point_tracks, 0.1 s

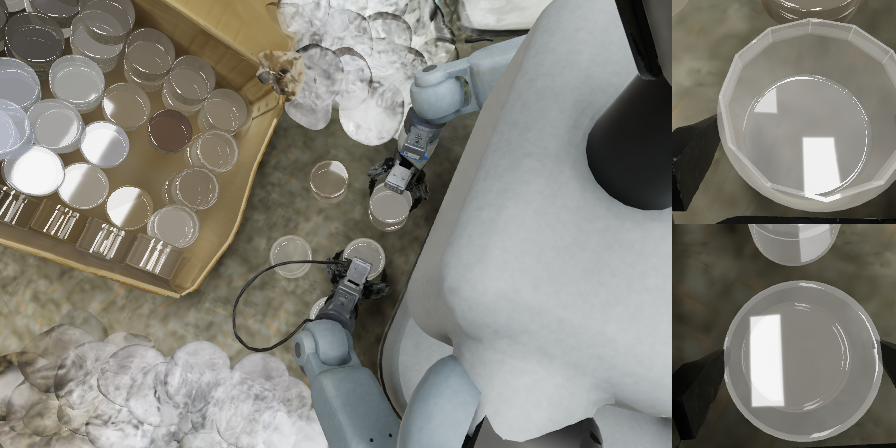R 121 -44 1055, -21 64 74, -91 -40 9, 92. L 64 81 1071, 29 -46 84, 91 40 -9, 101. Camera 1085, 0 -23 -97
0: (406.6, 165.3, 0.967)
1: (412.7, 214.3, 1.050)
2: (366.9, 194.5, 1.061)
10: (350.2, 289.8, 0.971)
11: (388.3, 270.4, 1.066)
12: (340.0, 248.7, 1.077)

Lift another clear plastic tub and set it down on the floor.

0: (404.1, 172.2, 0.996)
1: (408.2, 218.5, 1.080)
2: (367.8, 201.0, 1.090)
10: (347.4, 293.2, 0.940)
11: (387.1, 272.8, 1.035)
12: (337.2, 250.5, 1.046)
